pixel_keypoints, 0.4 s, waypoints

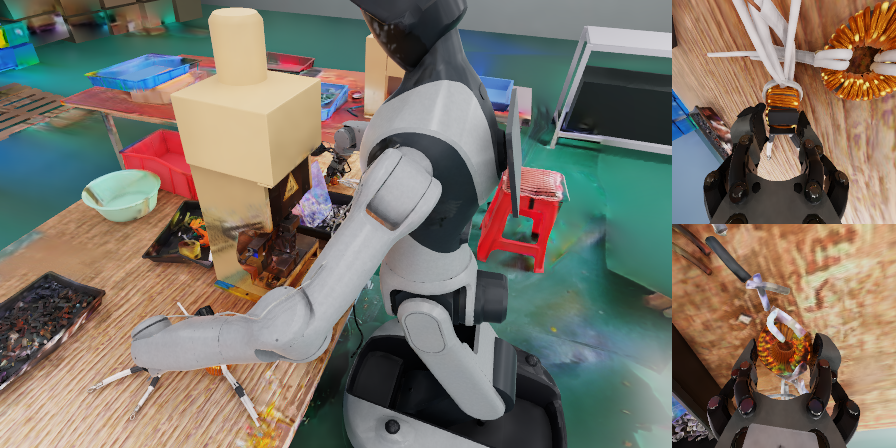R -17 -198 1728, -28 60 75, 59 -50 63, 74. L -398 326 1008, -20 35 91, 57 80 -18, 39. Camera 951, 1 -78 -63

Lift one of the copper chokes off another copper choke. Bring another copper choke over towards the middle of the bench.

R504401497493434505500426490 L335685495345694499342684492
